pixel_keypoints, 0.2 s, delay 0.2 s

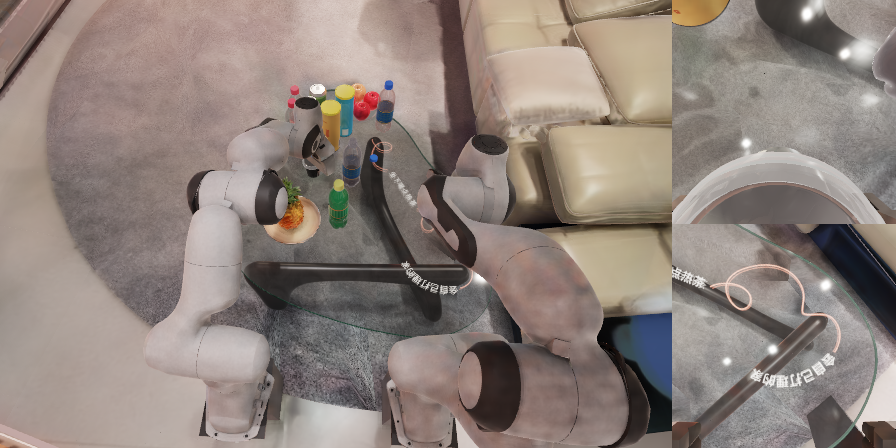R 299 -14 1016, 0 51 86, 74 58 -34, 78. L -81 -209 1407, 2 52 85, 68 62 -39, 61. Camera 1175, 0 -51 -86

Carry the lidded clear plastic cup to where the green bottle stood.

R629452500600476500632509500 L476381518484423519472407515
